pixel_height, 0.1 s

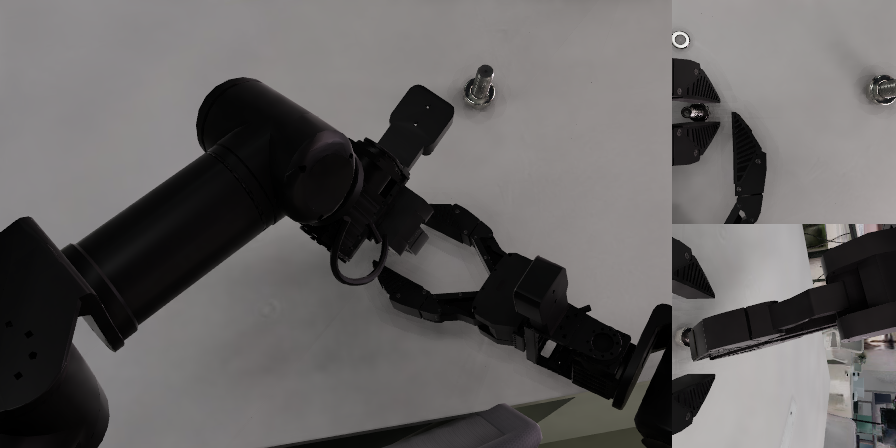R 68 1001 333, -78 29 55, 57 0 82, 72. L 66 994 345, 15 97 19, 79 0 -61, 18. Camera 1033, 0 94 33, 100 0 0

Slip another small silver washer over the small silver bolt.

R397241032500500500501 L395232033499500501494
